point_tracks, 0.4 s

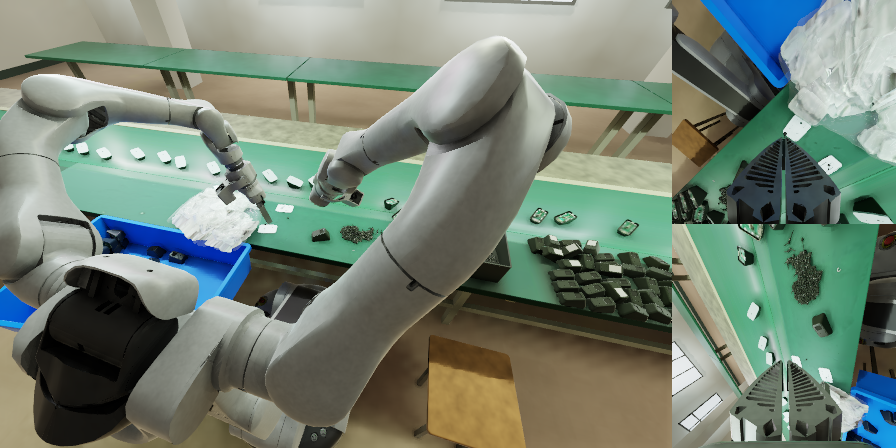R -56 -92 870, -20 4 98, -37 92 -12, 7. L -251 -14 973, 24 68 69, -54 -50 68, 1. Camera 751, 1 -70 -71
0: (325.1, 190.2, 0.752)
1: (320.8, 192.6, 0.871)
2: (317.7, 200.1, 0.868)
10: (253.5, 195.6, 0.890)
11: (267.4, 218.8, 0.980)
12: (269.4, 221.5, 0.965)

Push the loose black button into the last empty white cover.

0: (328.1, 185.9, 0.758)
1: (325.0, 190.5, 0.878)
2: (320.0, 197.1, 0.873)
10: (255.0, 201.3, 0.907)
11: (265.6, 222.1, 1.004)
12: (267.5, 225.2, 0.992)
